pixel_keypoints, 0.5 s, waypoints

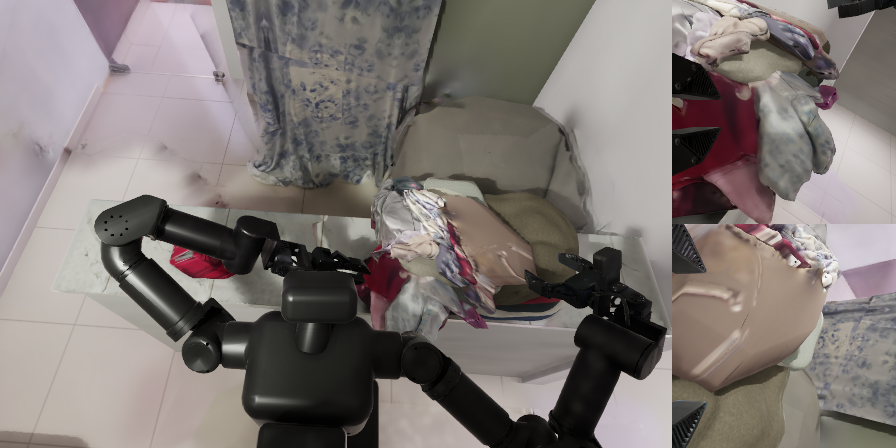R 516 99 1031, -36 -36 86, 90 -36 23, 103. L 73 137 1088, 84 22 49, -46 78 43, 25. Camera 1240, 2 -48 -88

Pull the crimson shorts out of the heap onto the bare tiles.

L499567514533585512539570515
